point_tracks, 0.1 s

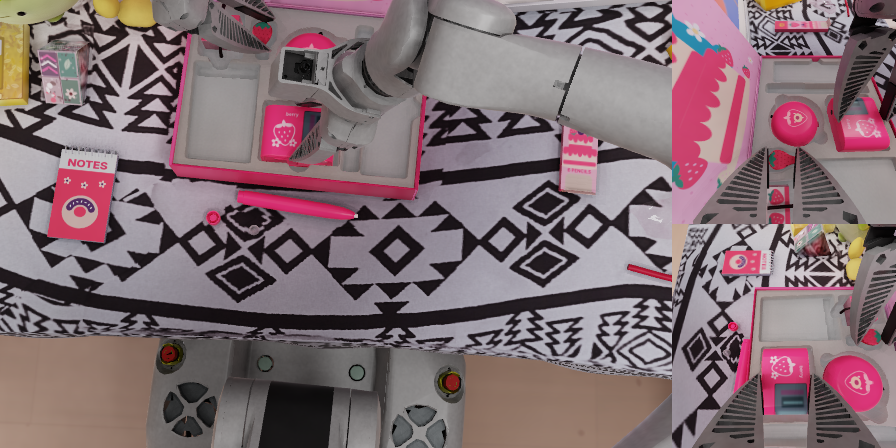R -41 -118 1042, -37 14 92, 9 -98 18, 63. L -97 -246 1065, 54 21 81, -11 98 -18, 35. Base. Camera 1084, 0 -19 -98
0: (339.3, 103.4, 0.931)
1: (299.8, 161.6, 1.034)
2: (306.2, 97.8, 1.049)
10: (196.6, -10.2, 0.967)
11: (257.6, 51.3, 1.060)
12: (263.0, 11.0, 1.070)
base: (0.000, 0.000, 0.000)

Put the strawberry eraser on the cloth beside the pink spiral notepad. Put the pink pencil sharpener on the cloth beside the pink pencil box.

0: (338.8, 98.5, 0.914)
1: (298.6, 156.3, 1.017)
2: (304.9, 95.2, 1.031)
10: (191.9, -9.6, 0.957)
11: (254.3, 50.8, 1.050)
12: (259.3, 13.4, 1.060)
